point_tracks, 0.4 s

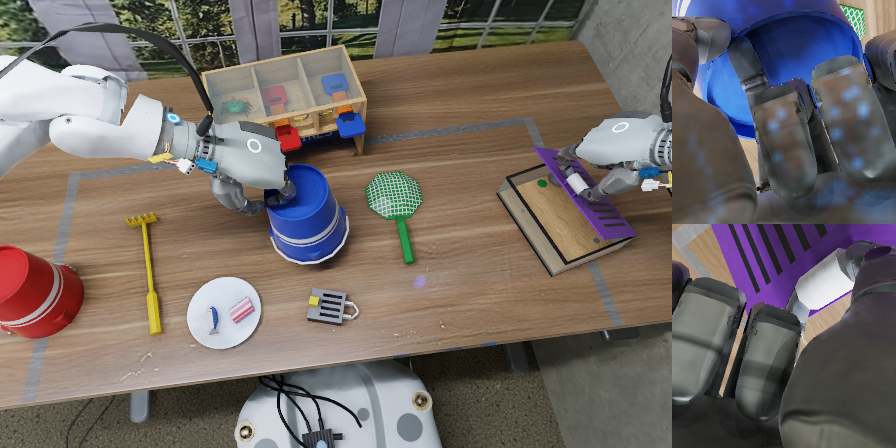R 412 -69 725, 24 38 90, 36 82 -44, 30, tips -56 -142 233, -54 -183 235, -23 -143 136, -2 -144 133, 17 -150 125. L -108 -27 684, -8 34 94, 87 -44 23, 0, tips -70 158 213, -71 166 214, -45 148 126, -24 151 123, -4 157 116. Camera 772, -1 -47 -89
0: (603.1, 144.7, 0.618)
1: (571.5, 171.9, 0.736)
2: (589.6, 195.1, 0.714)
3: (-0.056, -0.142, 0.233)
4: (-0.054, -0.183, 0.235)
5: (-0.023, -0.143, 0.136)
6: (-0.002, -0.144, 0.133)
7: (0.017, -0.150, 0.125)
10: (261.4, 173.0, 0.571)
11: (273.6, 204.2, 0.686)
12: (262.3, 209.6, 0.682)
13: (-0.070, 0.158, 0.213)
14: (-0.071, 0.166, 0.214)
15: (-0.045, 0.148, 0.126)
16: (-0.024, 0.151, 0.123)
17: (-0.004, 0.157, 0.116)

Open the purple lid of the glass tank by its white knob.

0: (641.2, 120.6, 0.594)
1: (607.8, 152.2, 0.710)
2: (624.3, 172.2, 0.692)
4: (-0.054, -0.182, 0.235)
10: (256.6, 155.8, 0.542)
11: (270.1, 190.1, 0.657)
12: (258.2, 195.7, 0.653)
